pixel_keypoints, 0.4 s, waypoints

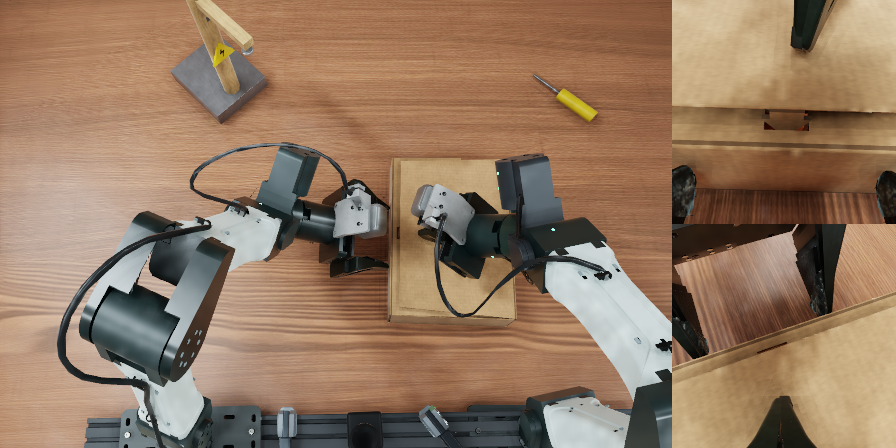R 132 16 835, -63 0 78, 35 -89 28, 0. L 69 19 879, 88 19 43, -5 95 -32, 81. Camera 890, -5 -32 -95

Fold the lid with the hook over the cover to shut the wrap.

R657522515586529513590511513 L474496500
